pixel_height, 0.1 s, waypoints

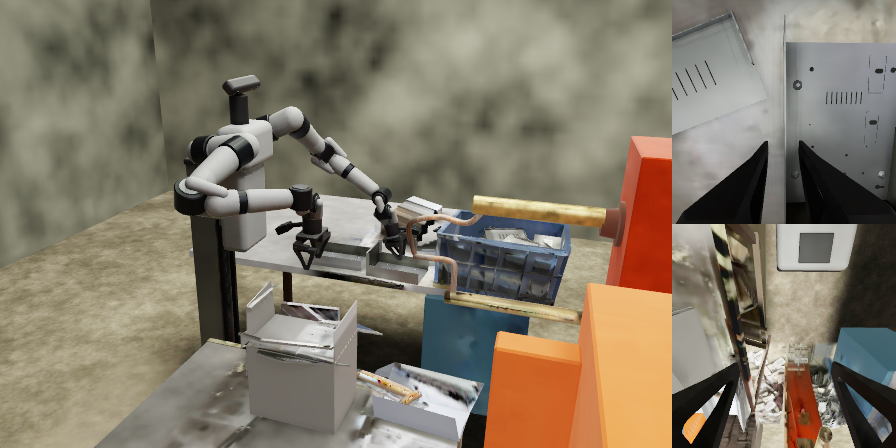R -69 695 1592, -1 100 -1, 33 1 94, 89. L 249 896 2097, 31 94 -13, -41 1 -91, 30. Camera 938, 0 34 94, 100 0 0

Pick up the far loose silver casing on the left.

R312261243 L400259031499500500470
